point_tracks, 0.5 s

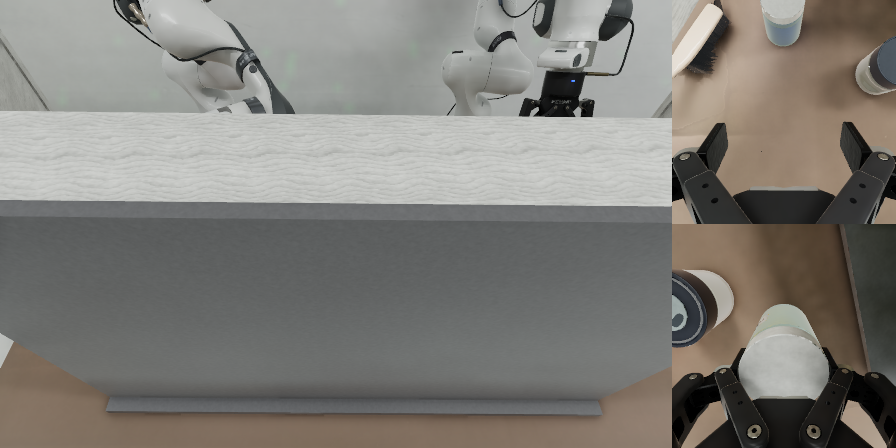R -157 64 881, -1 60 80, -36 74 -56, 77. L 477 -173 897, -1 91 42, -100 -1 0, 88. Camera 879, 1 -60 -80
0: (256.7, 220.0, 0.786)
1: (274.7, 236.4, 0.909)
2: (254.5, 270.7, 0.854)
10: (560.9, 91.6, 0.847)
11: (523.9, 147.1, 0.897)
12: (571.6, 147.5, 0.897)

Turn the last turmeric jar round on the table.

0: (259.1, 228.2, 0.809)
1: (270.3, 249.1, 0.922)
2: (263.0, 270.2, 0.888)
10: (560.9, 91.6, 0.847)
11: (523.8, 147.1, 0.898)
12: (571.5, 147.5, 0.898)
